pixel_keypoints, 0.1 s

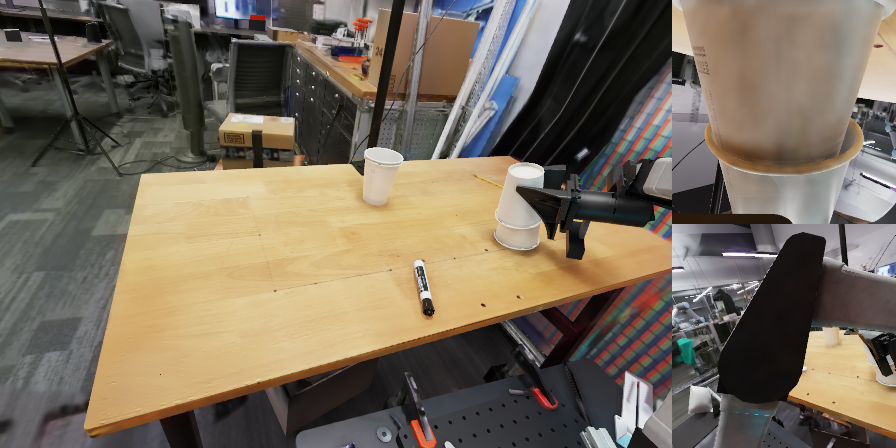R 367 -86 634, -88 -16 46, -45 61 -65, 64. Camera 393, 11 -82 -56

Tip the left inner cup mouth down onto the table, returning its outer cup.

R773443524699412505701433498
